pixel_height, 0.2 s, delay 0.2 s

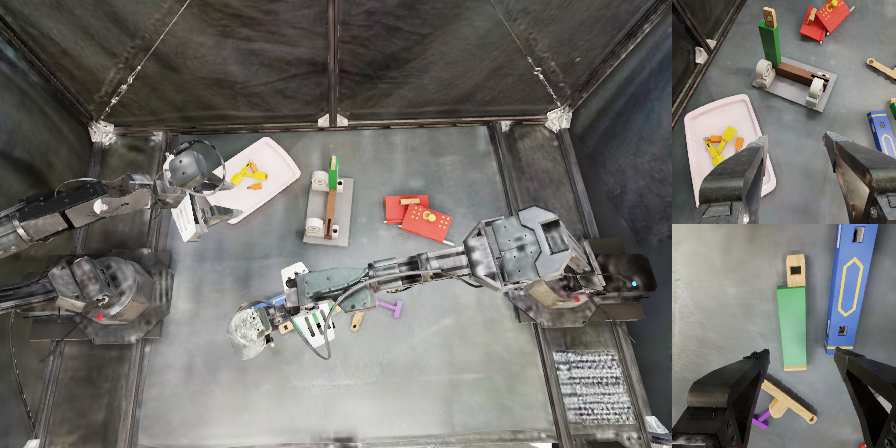R -42 798 116, -3 100 1, -40 -2 91, 55. L -188 671 302, 72 64 28, 36 1 -93, 49. Camera 869, 1 94 35, 100 -1 0

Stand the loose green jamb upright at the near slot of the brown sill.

R309313075501496498499 L233199198500500500501
